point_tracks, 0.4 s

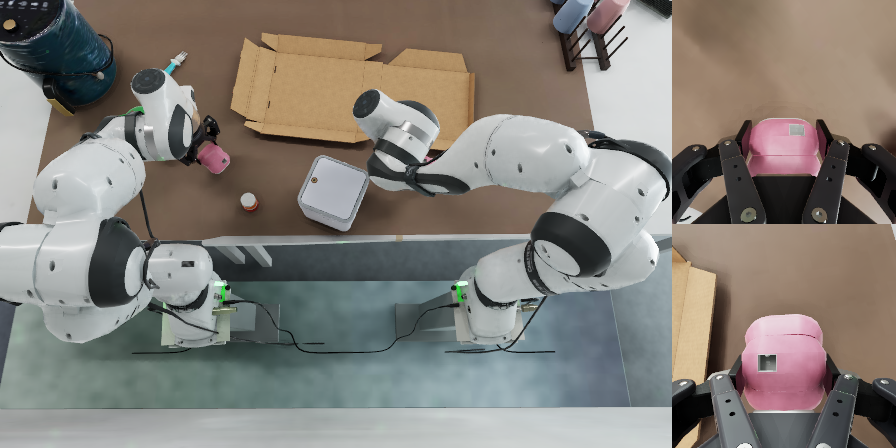R 233 -150 1158, 50 28 82, -10 96 -27, 65. L -359 -197 1178, 4 26 97, 63 -76 18, 64. Camera 1131, 0 -27 -96
0: (405.4, 150.0, 1.060)
1: (422.3, 154.6, 1.170)
2: (421.0, 183.3, 1.147)
10: (190.0, 132.5, 1.062)
11: (216.5, 141.7, 1.186)
12: (195.8, 163.8, 1.171)

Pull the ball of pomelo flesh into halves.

0: (404.5, 153.2, 1.078)
1: (420.9, 163.9, 1.183)
2: (420.2, 179.0, 1.170)
10: (192.6, 136.2, 1.080)
11: (213.5, 150.3, 1.200)
12: (202.8, 161.6, 1.192)
